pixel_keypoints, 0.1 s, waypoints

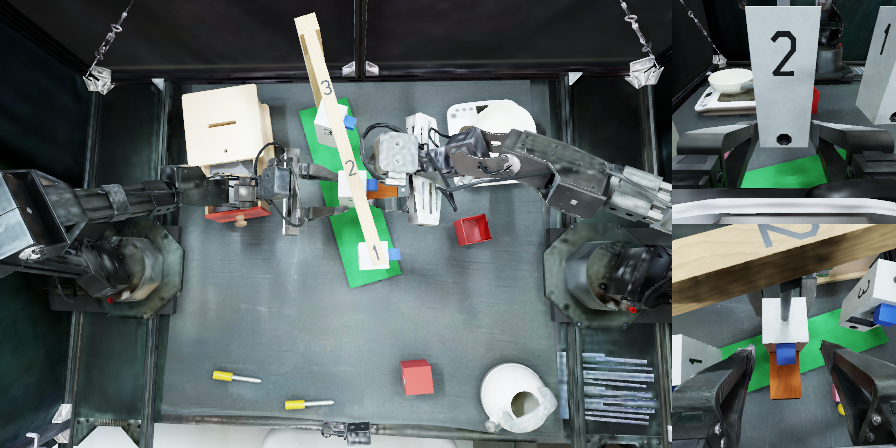R 59 -65 623, -69 7 72, 1 -99 10, 55. L 12 -54 722, 99 2 11, -1 99 -11, 42. Camera 851, -5 -11 -99

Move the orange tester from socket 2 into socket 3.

R602425545539479540539407541 L441451500507476502508435500
